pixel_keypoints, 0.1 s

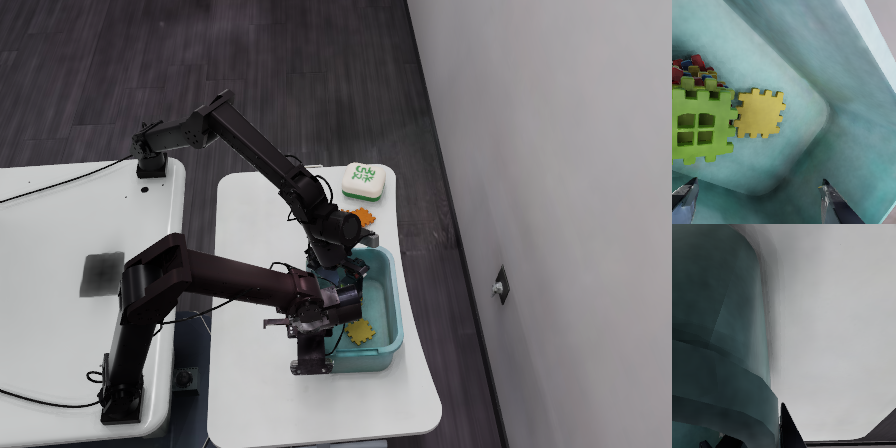R -51 198 1211, -3 26 97, -100 3 -4, 14. L 24 133 1249, 35 77 53, 63 23 -75, 67. Camera 1184, 0 -62 -79

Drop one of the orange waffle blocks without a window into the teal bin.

R473639501481650500467650500 L491530499527606496498586500
